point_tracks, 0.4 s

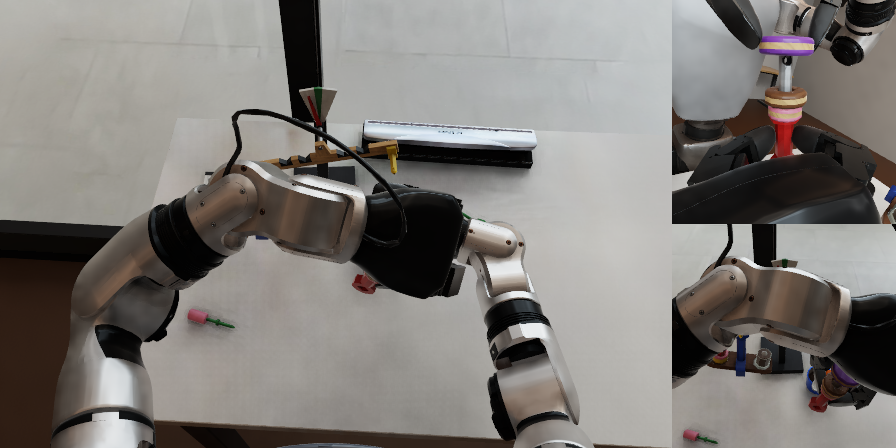R 40 57 634, -68 62 -39, -71 -70 11, 14, tips -12 68 124, -12 90 121, -48 37 56. L 56 28 555, -9 16 98, 90 43 1, 37, tips 24 62 123, 27 108 128, 51 42 48. Camera 709, -1 -50 -86
0: (439.7, 208.6, 0.681)
1: (383.9, 287.2, 0.633)
2: (361.5, 265.0, 0.636)
3: (-0.012, 0.068, 0.124)
4: (-0.012, 0.090, 0.121)
5: (-0.048, 0.037, 0.056)
10: (425.5, 235.5, 0.437)
11: (422.3, 265.8, 0.555)
12: (367.9, 240.1, 0.554)
13: (0.024, 0.062, 0.123)
14: (0.027, 0.108, 0.128)
15: (0.051, 0.042, 0.048)

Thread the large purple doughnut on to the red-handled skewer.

0: (439.8, 208.7, 0.681)
1: (379.2, 282.6, 0.633)
2: (366.1, 269.5, 0.636)
3: (-0.012, 0.067, 0.124)
4: (-0.012, 0.090, 0.122)
10: (419.8, 245.1, 0.450)
11: (399.3, 262.8, 0.569)
12: (381.0, 254.0, 0.568)
